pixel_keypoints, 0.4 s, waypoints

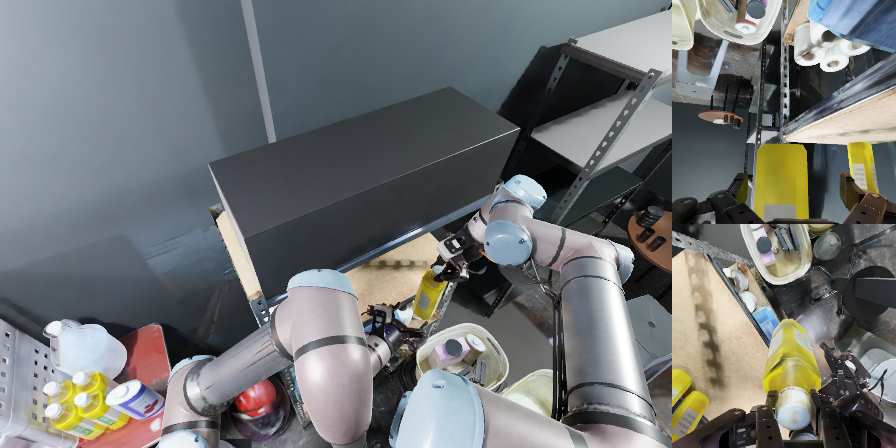R 264 126 874, -36 62 70, -3 74 -67, 33. L 222 259 977, 65 -33 68, -73 -50 46, 87. Camera 989, -2 -66 -75

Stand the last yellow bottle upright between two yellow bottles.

R622534501593568489595578514 L562654519567604519600640517
